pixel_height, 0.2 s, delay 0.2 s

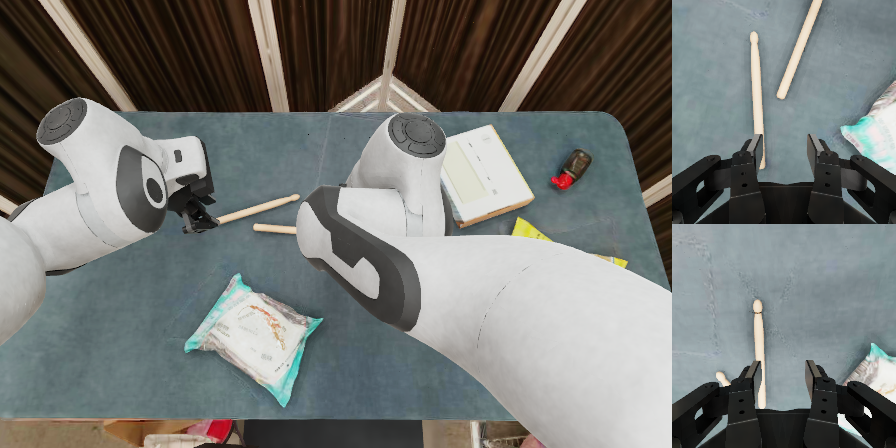R 16 717 278, -22 97 3, -6 1 -100, 40. L -244 716 315, 23 97 8, 28 1 -96, 40. Camera 876, -1 93 37, 100 1 0

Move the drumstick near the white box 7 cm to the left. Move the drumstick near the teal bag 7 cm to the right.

R318214117499503508499 L218197118501493493499
